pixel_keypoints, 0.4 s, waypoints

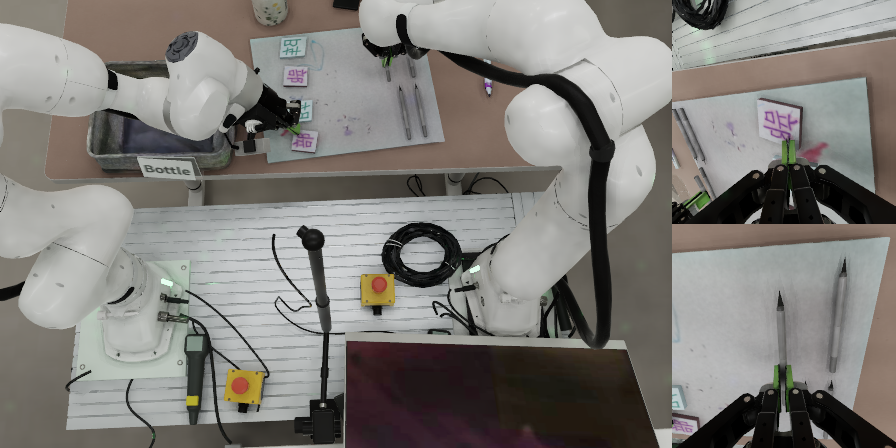R 114 -366 1275, -6 36 93, 99 -8 10, 8. L -89 -211 1252, 51 27 82, -86 14 49, 0. Camera 1155, 0 -30 -95

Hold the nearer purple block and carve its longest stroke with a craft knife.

R540268463511330445520333450 L426321501457358500462355503
